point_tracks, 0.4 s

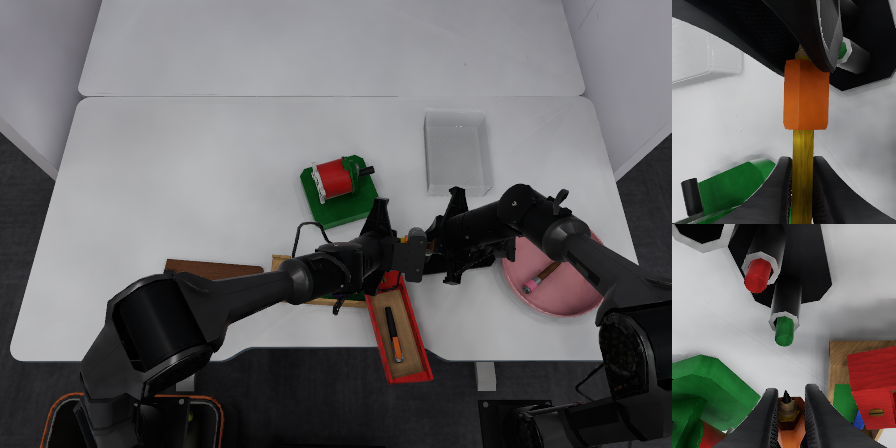R 164 34 828, -44 23 87, -14 94 -32, 14. L 95 28 836, 39 -15 91, -10 97 20, 10. Camera 876, 0 -41 -91
0: (476.3, 228.3, 0.724)
1: (429.4, 234.3, 0.834)
2: (427.9, 252.4, 0.823)
10: (367.3, 253.5, 0.727)
11: (388.3, 247.6, 0.839)
12: (390.3, 231.6, 0.833)

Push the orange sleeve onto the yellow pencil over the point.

0: (482.3, 226.9, 0.726)
1: (434.2, 233.2, 0.835)
2: (432.9, 251.0, 0.824)
10: (369.4, 254.6, 0.726)
11: (390.1, 245.9, 0.837)
12: (391.5, 235.1, 0.833)
